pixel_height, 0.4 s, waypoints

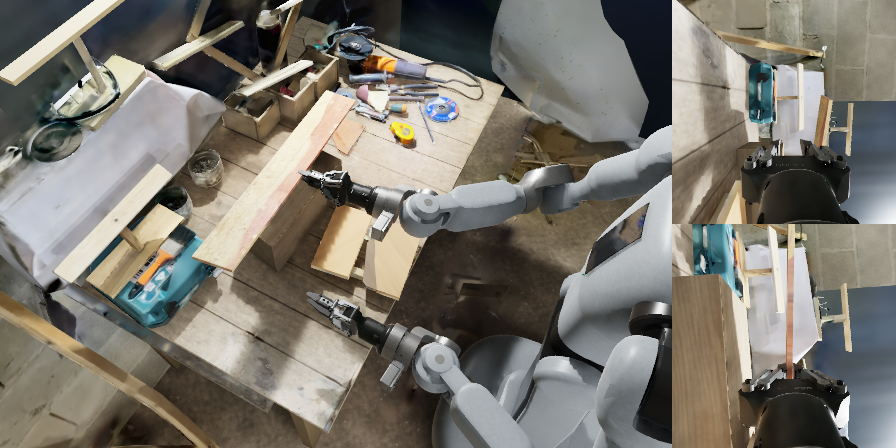R -89 903 713, -92 -1 40, 5 -99 9, 10. L -62 983 434, -87 0 50, 0 -100 0, 34. Camera 1130, -1 84 54, 100 1 0

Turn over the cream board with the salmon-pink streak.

R300187173506506482490 L311299148500500500501
